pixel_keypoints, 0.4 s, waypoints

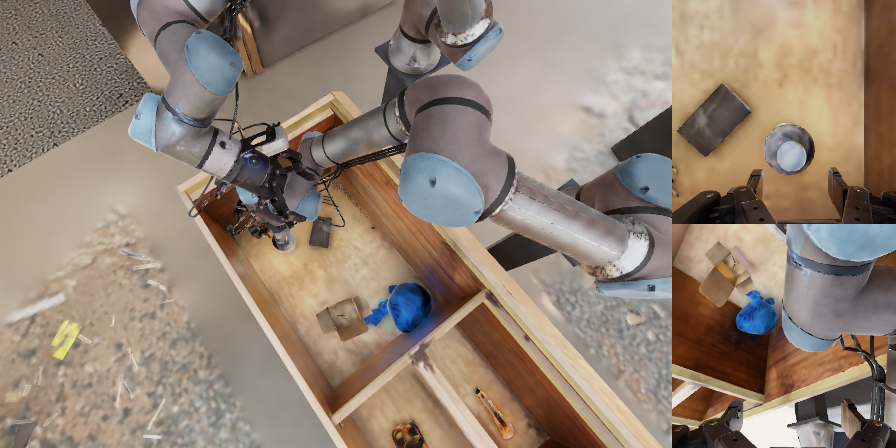R -55 -51 665, 75 35 57, 19 -93 32, 87. L -189 15 1035, 0 33 94, -81 55 -19, 60. Camera 1145, 0 -33 -94

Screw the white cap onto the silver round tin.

done
